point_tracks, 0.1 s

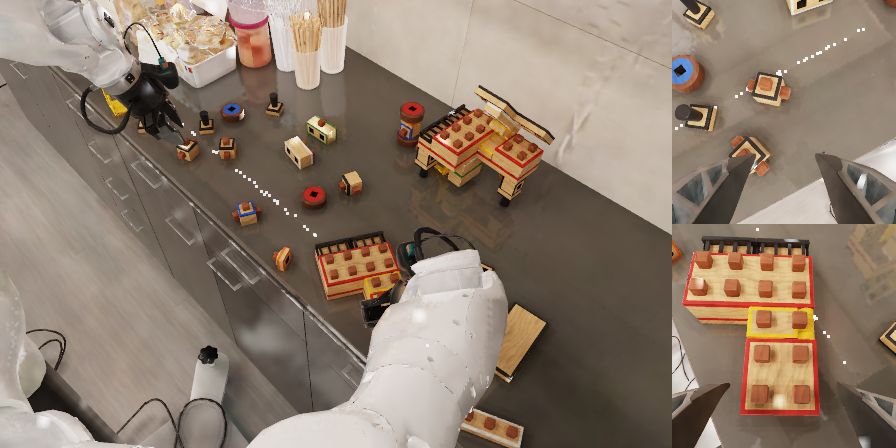R 98 124 833, -12 16 98, 97 -20 15, 74. L -302 -178 1043, 36 42 83, 28 80 -52, 43. Camera 807, 0 -63 -78
0: (420.2, 302.6, 0.716)
1: (370.1, 310.8, 0.826)
2: (427.8, 297.5, 0.840)
10: (140.2, 94.0, 0.943)
11: (183.2, 144.1, 1.026)
12: (178.9, 121.0, 1.059)

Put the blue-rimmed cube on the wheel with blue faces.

0: (420.3, 302.6, 0.716)
1: (370.1, 310.8, 0.826)
2: (428.2, 297.5, 0.840)
10: (145.4, 109.7, 0.935)
11: (192.1, 157.4, 1.015)
12: (187.4, 133.9, 1.050)
